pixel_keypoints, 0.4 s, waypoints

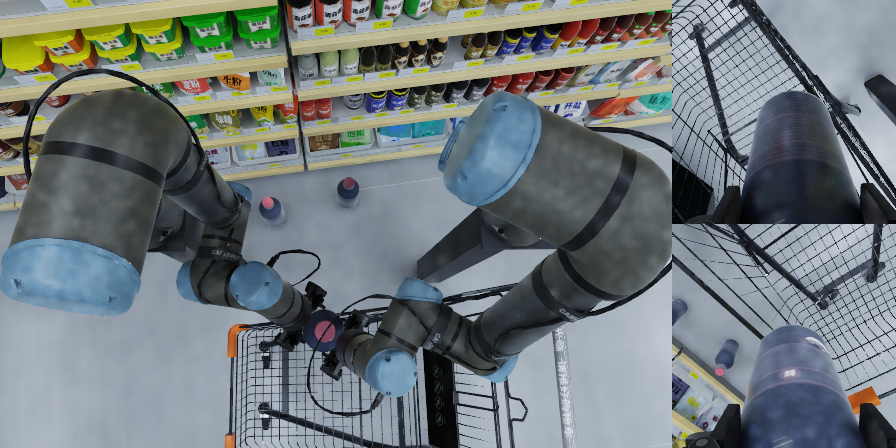R 0 251 1047, -29 7 96, -51 84 -21, 79. L -54 218 1049, 25 38 89, 51 -83 21, 80. Camera 474, 1 -23 -97

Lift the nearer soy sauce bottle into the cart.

R517699506507655504489713505 L457653498486640497465696499
